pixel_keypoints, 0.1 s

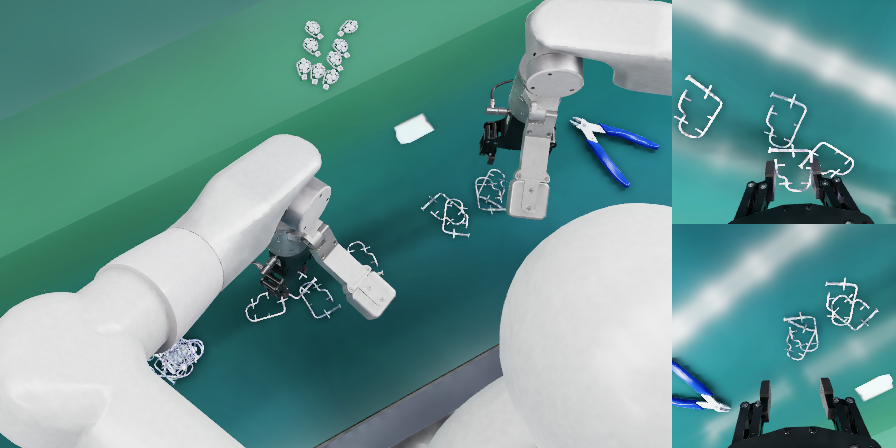R 229 -91 1241, 0 37 93, -100 -5 2, 46. L -59 70 1246, -1 41 91, -57 74 -34, 33. Camera 1221, 0 -37 -93

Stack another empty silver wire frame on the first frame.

R692330500698398500652394500 L476514502465586504489548501
